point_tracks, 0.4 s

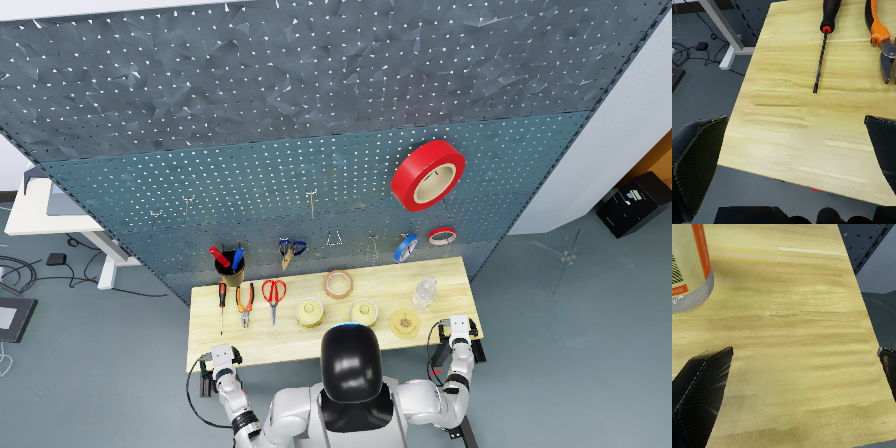R 389 316 1274, 15 -44 89, 97 -9 -21, 82. L -358 391 1191, -43 -34 83, 90 -15 41, 82. Camera 1321, -2 -51 -86
0: (460.8, 347.7, 1.168)
1: (439.7, 321.9, 1.285)
2: (472.2, 320.6, 1.264)
10: (225.9, 379.3, 1.091)
11: (234.9, 348.1, 1.211)
12: (200.6, 357.5, 1.170)

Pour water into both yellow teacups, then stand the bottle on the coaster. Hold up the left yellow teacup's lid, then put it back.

0: (442.3, 353.0, 1.160)
1: (421.8, 320.2, 1.261)
2: (454.4, 321.3, 1.249)
10: (238.4, 369.4, 1.071)
11: (252.3, 338.4, 1.191)
12: (217.4, 344.1, 1.161)
